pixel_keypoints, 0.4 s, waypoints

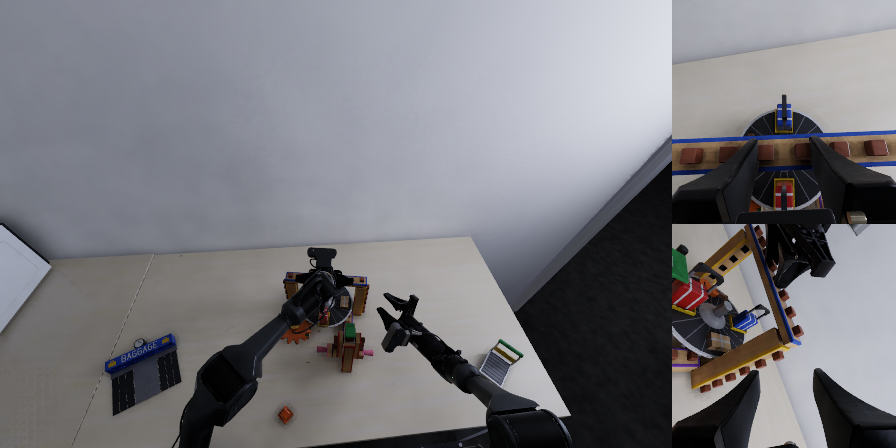R 143 236 833, -58 -46 67, 33 -89 -32, 45. L -30 163 878, 3 8 100, 100 5 -3, 45. Camera 971, 2 -69 -72

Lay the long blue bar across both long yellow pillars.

R579663500545630498552608502 L486587506498581505481579505
